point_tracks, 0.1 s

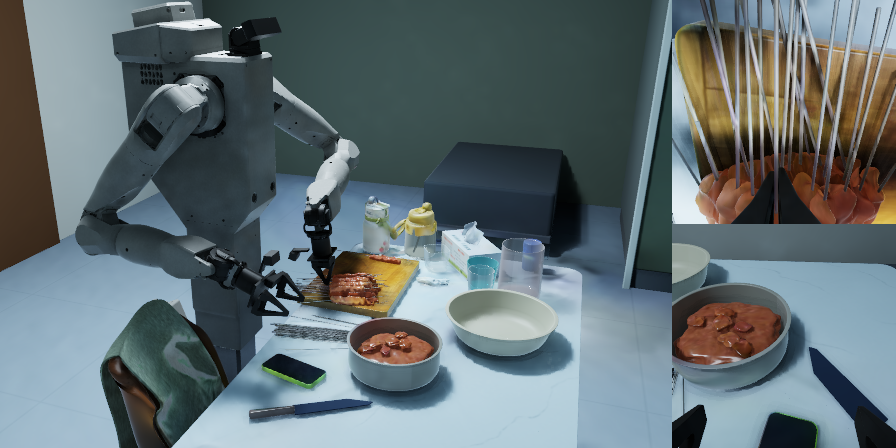R -105 194 1587, 88 43 -20, -36 30 -88, 89. L -30 173 2011, 12 94 31, 26 -33 91, 3. Camera 915, 0 -94 -34
0: (249.8, 282.0, 1.611)
1: (301.4, 295.6, 1.635)
2: (282.6, 314.3, 1.539)
10: (321.0, 243.8, 1.975)
11: (327.1, 279.1, 2.022)
12: (325.0, 282.1, 2.001)

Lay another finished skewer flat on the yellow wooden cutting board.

0: (249.7, 282.9, 1.613)
1: (301.2, 296.4, 1.636)
2: (282.5, 315.2, 1.540)
10: (320.6, 235.7, 1.966)
11: (326.7, 271.3, 2.013)
12: (324.8, 274.1, 1.994)
